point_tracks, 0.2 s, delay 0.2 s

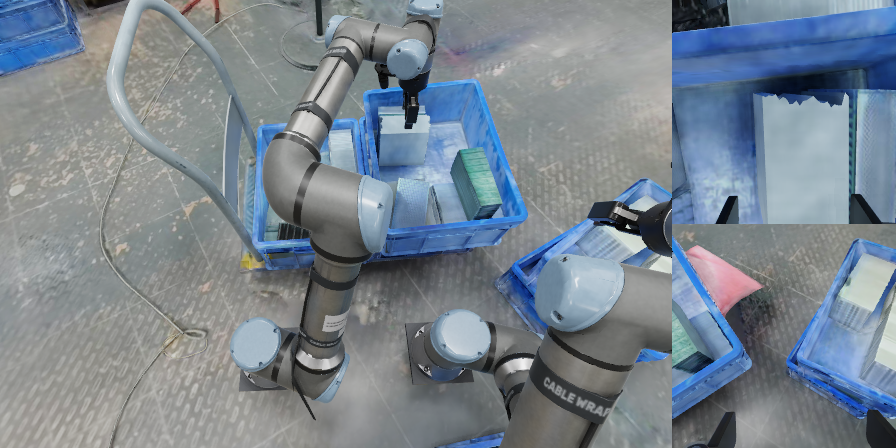R 473 11 597, 25 3 97, 88 41 -24, 88. L 202 -302 1043, 4 52 85, 4 -85 52, 77. Camera 1261, -1 -48 -88
0: (674.1, 229.0, 0.481)
1: (591.9, 217.1, 0.610)
2: (662.3, 244.6, 0.584)
10: (412.9, 81.9, 0.941)
11: (405.9, 106.2, 1.069)
12: (408.1, 130.1, 1.018)

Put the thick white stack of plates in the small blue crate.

0: (674.1, 229.2, 0.481)
1: (591.8, 217.2, 0.610)
2: (662.3, 244.8, 0.585)
10: (409.7, 86.2, 0.965)
11: (403.6, 113.5, 1.090)
12: (406.0, 134.6, 1.031)
